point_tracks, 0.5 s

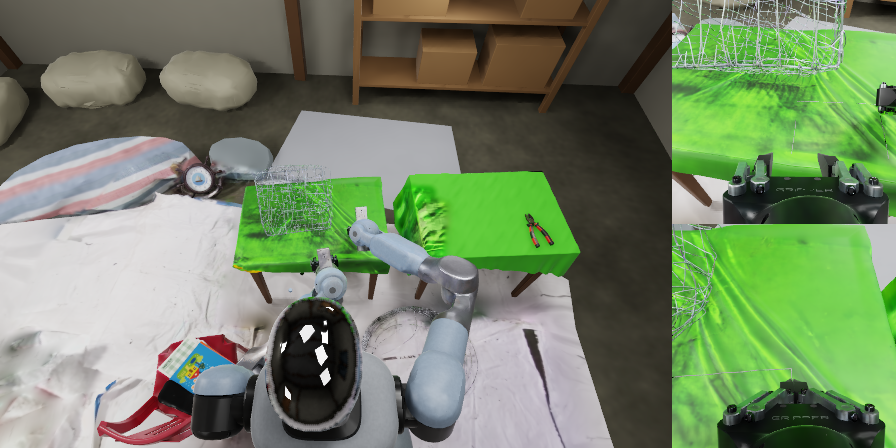R 87 26 1484, -3 -1 100, 100 -6 3, 1. L -49 122 1323, -11 -18 98, 98 -17 8, 50. Camera 1261, -3 -56 -83
0: (359.6, 231.0, 1.364)
1: (354.4, 230.3, 1.484)
2: (359.4, 230.0, 1.484)
10: (325.4, 266.4, 1.206)
11: (331.9, 255.3, 1.326)
12: (313.3, 258.6, 1.320)

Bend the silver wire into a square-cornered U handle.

0: (360.8, 230.2, 1.366)
1: (355.9, 229.5, 1.486)
2: (360.7, 229.2, 1.486)
10: (325.4, 266.4, 1.206)
11: (332.0, 255.3, 1.326)
12: (313.3, 258.6, 1.321)
